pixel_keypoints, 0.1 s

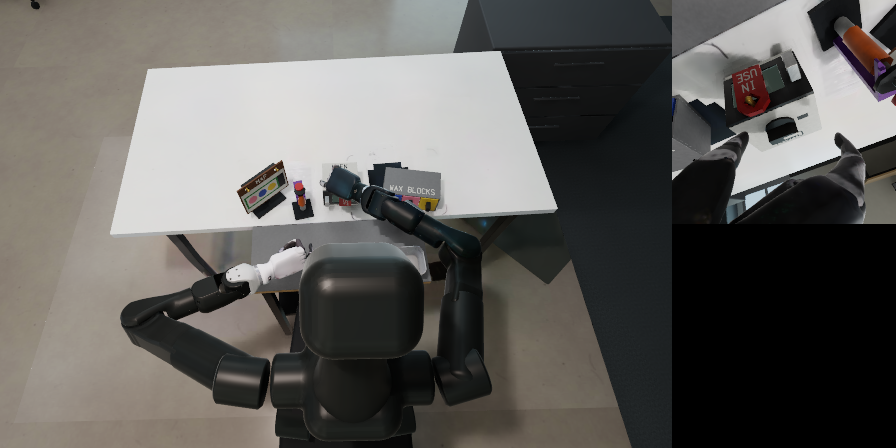R 3 -112 1212, -6 -12 99, -94 -34 -9, 78, tips 0 78 171, 1 168 178, -12 94 122, -29 102 125, -46 106 121. L -103 61 1144, 10 -65 75, 99 13 -2, 43, tips -3 100 159, -3 166 162, 11 110 106, 31 106 108, 49 108 108. Camera 1174, -1 -46 -89

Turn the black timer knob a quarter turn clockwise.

R509432502520456499490429505t500501500i500500500m500500500r500500500 L457578500476534500453529500t500501500i500499500m500500500
